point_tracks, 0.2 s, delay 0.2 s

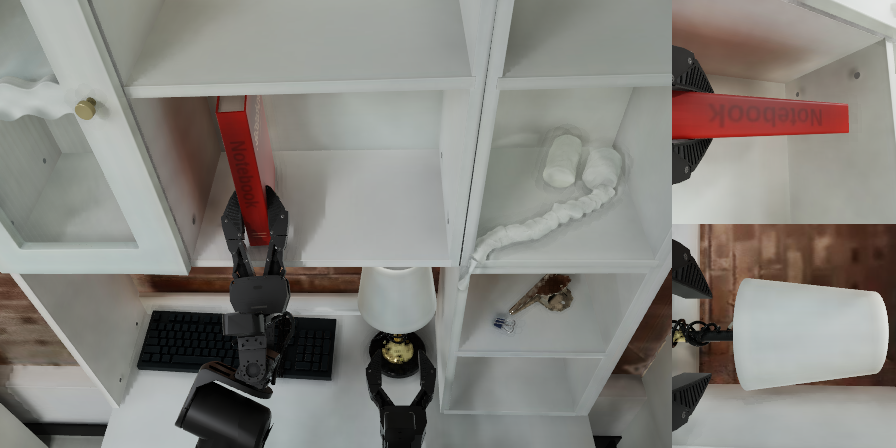R 123 251 1178, 3 -73 69, 100 -1 -6, 71. L -120 -42 898, -8 -99 12, 100 -8 -1, 37. Camera 1239, -6 -66 -75
0: (402.4, 413.0, 1.096)
1: (376.0, 354.4, 1.181)
2: (423.7, 354.5, 1.176)
10: (259.8, 277.3, 0.884)
11: (273.8, 193.9, 0.898)
12: (234.9, 197.2, 0.899)

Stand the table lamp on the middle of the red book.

0: (402.4, 412.9, 1.096)
1: (376.3, 354.3, 1.181)
2: (423.6, 354.5, 1.176)
10: (243.9, 294.4, 0.846)
11: (252.2, 208.2, 0.858)
12: (238.2, 208.3, 0.859)
